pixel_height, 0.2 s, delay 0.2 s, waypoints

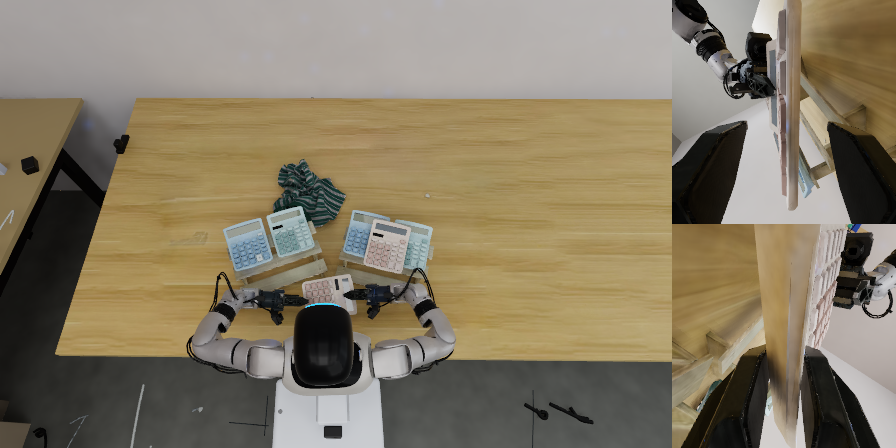R 32 1093 398, -96 27 8, -28 -84 -46, 16. L -99 1082 375, 97 23 4, -23 89 40, 46. Camera 1192, 0 86 51, 100 0 0

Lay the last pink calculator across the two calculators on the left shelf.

R348295100500500500484 L309301108500500499501
